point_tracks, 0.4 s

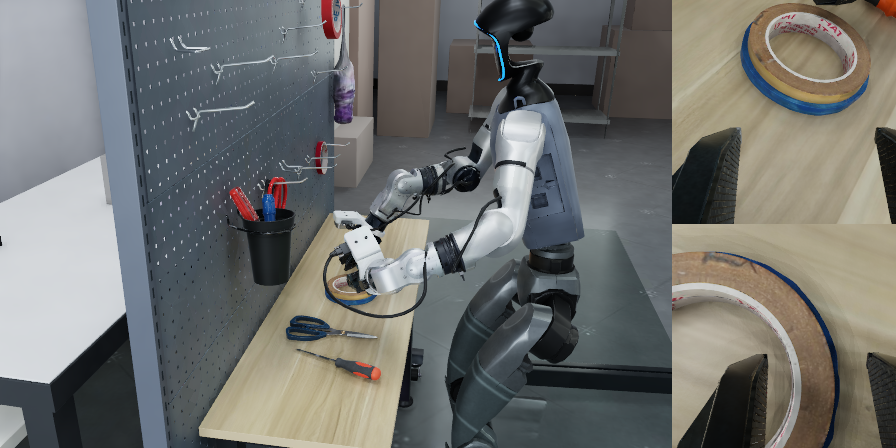R 24 90 1463, -56 80 21, -17 -36 92, 31. L 49 100 1241, -22 7 97, 90 -36 23, 42. Camera 664, 0 -93 -36
0: (377.0, 221.1, 1.438)
1: (348.7, 268.4, 1.439)
2: (344.5, 259.0, 1.486)
10: (379.4, 276.7, 1.124)
11: (375.9, 269.8, 1.248)
12: (347.0, 282.0, 1.234)

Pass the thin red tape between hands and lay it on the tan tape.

0: (391.5, 198.2, 1.462)
1: (354.8, 238.1, 1.466)
2: (352.6, 229.0, 1.513)
10: (379.5, 276.6, 1.124)
11: (376.0, 269.7, 1.248)
12: (347.0, 282.1, 1.234)
